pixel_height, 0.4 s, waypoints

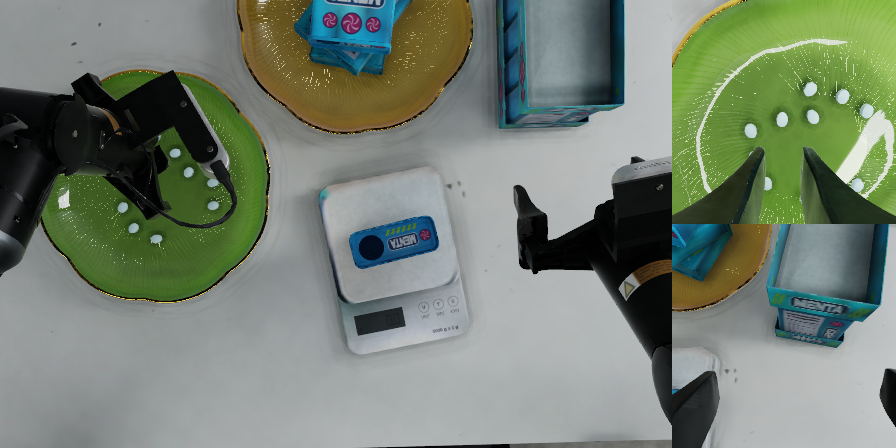R 202 650 36, -15 78 61, 97 1 24, 99. L -204 737 75, 11 99 2, 50 -4 -87, 20. Camera 805, -2 100 0, 100 2 0

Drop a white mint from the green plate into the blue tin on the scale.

R581185155500500500501 L129147046497494510501
